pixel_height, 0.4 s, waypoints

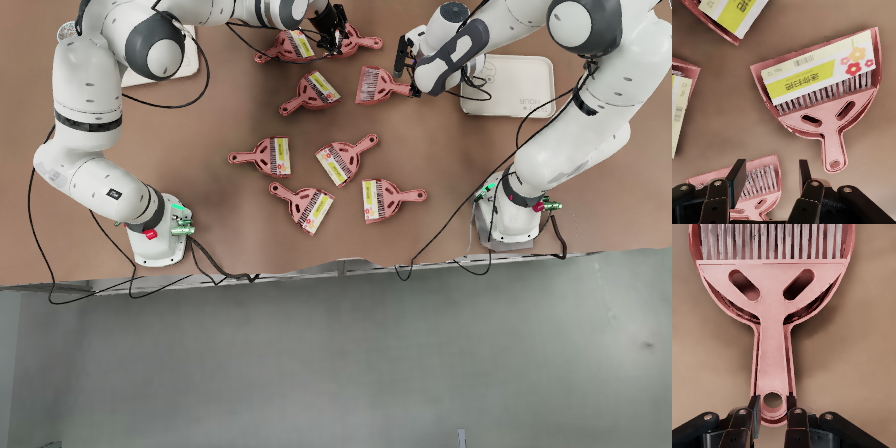R 238 1142 694, -10 99 2, 19 0 98, 24. L 11 1069 813, 43 90 -2, 40 -17 90, 50. Camera 1161, -1 98 22, 100 1 0

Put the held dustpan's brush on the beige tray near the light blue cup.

R412091019500500500477 L387075078477476492501
